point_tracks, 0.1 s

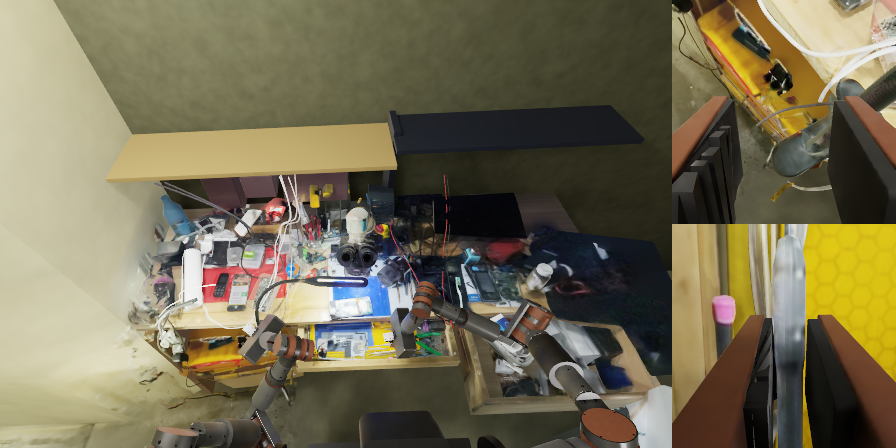R 209 428 1214, -15 61 78, -7 -79 61, 9. L -275 370 1126, -46 20 87, 56 -70 45, 27. Camera 1226, -3 -64 -77
0: (404.3, 331.0, 1.120)
1: (394.8, 347.1, 1.205)
2: (393.5, 339.0, 1.223)
10: (263.3, 338.6, 1.021)
11: (258.2, 329.2, 1.136)
12: (248.8, 341.1, 1.115)

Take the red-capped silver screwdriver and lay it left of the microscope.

0: (404.2, 329.8, 1.112)
1: (394.8, 345.6, 1.198)
2: (393.2, 340.1, 1.210)
10: (266.7, 338.5, 1.017)
11: (261.5, 327.9, 1.132)
12: (251.2, 338.9, 1.111)
